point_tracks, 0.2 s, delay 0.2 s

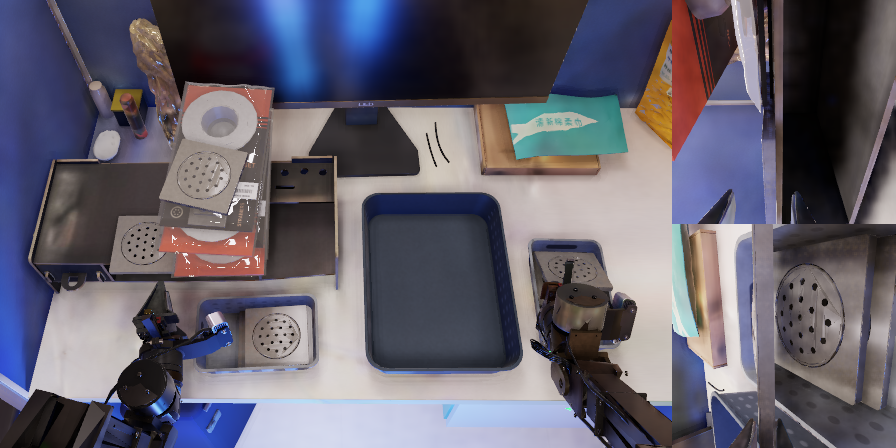R 341 100 1009, 19 -39 90, -2 92 40, 10. L -263 105 974, -14 -83 54, 0 54 84, 29. Camera 1005, 0 -51 -86
0: (564.5, 329.7, 0.901)
1: (555.8, 279.9, 1.003)
2: (553.0, 296.5, 1.015)
10: (160.8, 369.4, 0.910)
11: (165.1, 300.8, 0.995)
12: (157.7, 286.0, 0.954)

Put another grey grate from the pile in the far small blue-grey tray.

0: (563.9, 328.3, 0.902)
1: (556.1, 274.3, 1.001)
2: (551.8, 298.8, 1.019)
10: (161.7, 359.5, 0.916)
11: (166.2, 292.3, 1.002)
12: (158.7, 277.1, 0.960)
